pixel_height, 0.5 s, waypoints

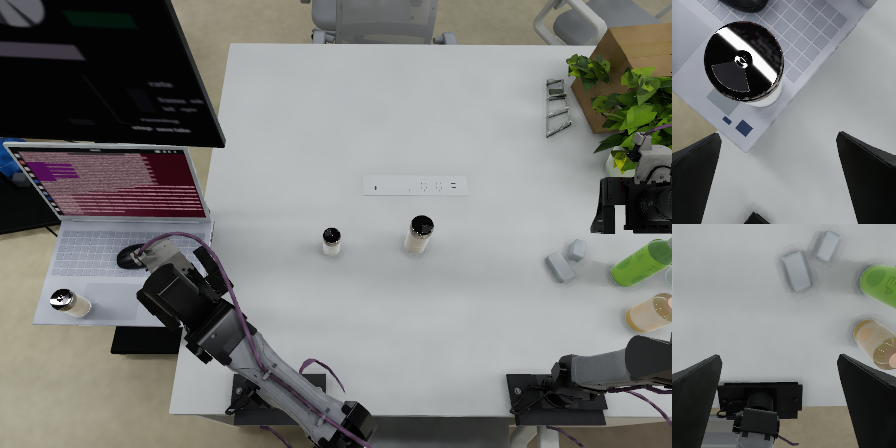R 552 748 390, 2 89 45, 100 -2 0, 87. L -278 824 286, -49 60 63, 76 -5 64, 87. Camera 1064, 1 89 46, 100 -1 0

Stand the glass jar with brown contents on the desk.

L182295235501491502500
